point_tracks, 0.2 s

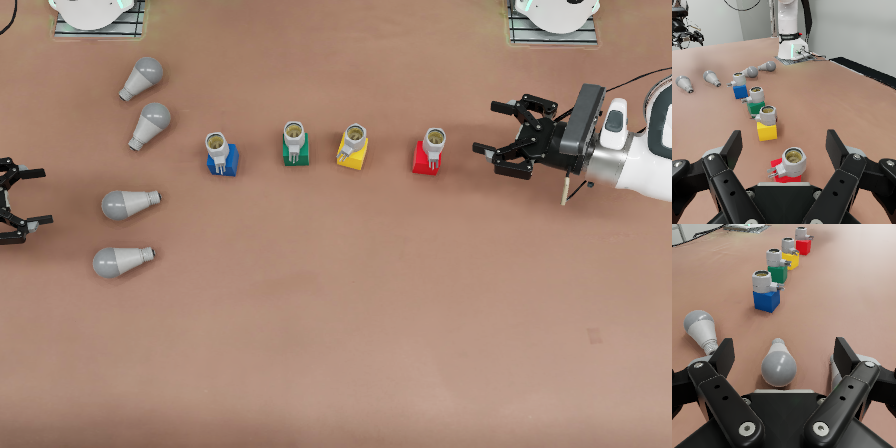R -492 -49 942, 90 -17 41, 31 90 -30, 87. L 248 -166 931, -87 -31 38, 44 -84 32, 85. Camera 1042, 1 -31 -95
0: (-32.5, 206.2, 0.893)
1: (44.7, 168.1, 0.959)
2: (54.1, 223.4, 0.926)
10: (554.5, 144.1, 0.886)
11: (492.9, 102.0, 0.948)
12: (471.0, 150.8, 0.914)

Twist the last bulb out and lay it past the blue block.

0: (-43.3, 203.4, 0.878)
1: (34.9, 163.6, 0.944)
2: (45.6, 219.6, 0.912)
10: (565.5, 135.8, 0.867)
11: (502.5, 93.1, 0.931)
12: (479.7, 144.7, 0.900)
